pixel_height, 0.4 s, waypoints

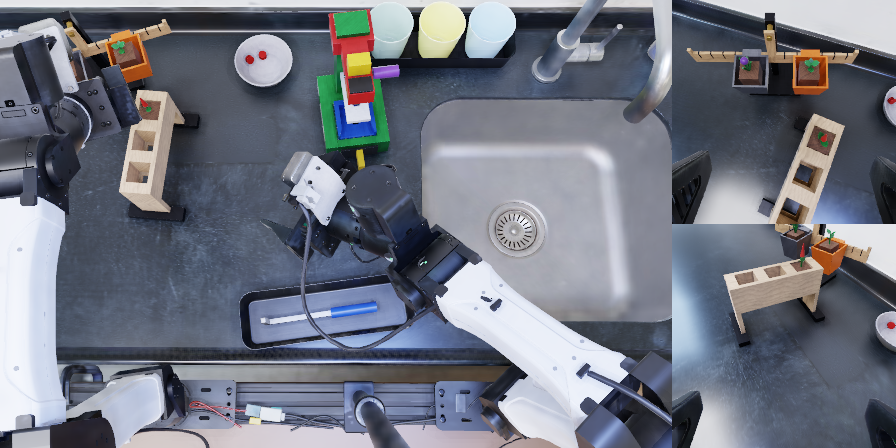R -65 715 219, -77 47 43, 49 0 87, 94. L -316 633 322, -19 73 65, 96 -1 29, 93. Camera 885, 0 97 24, 100 0 0

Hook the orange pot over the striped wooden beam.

R288194171500500500501 L080102256501500501501
